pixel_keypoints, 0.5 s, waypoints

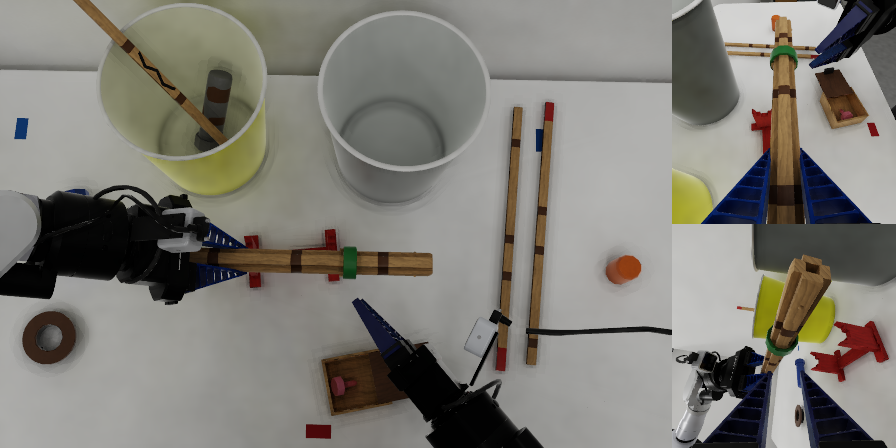R 33 99 871, -58 -78 24, 21 14 97, 32. L -117 44 877, 82 15 55, -2 97 -24, 28. Camera 1034, 0 -24 -97

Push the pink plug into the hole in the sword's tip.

R585740481496657511518638496 L310534500404573502406534498
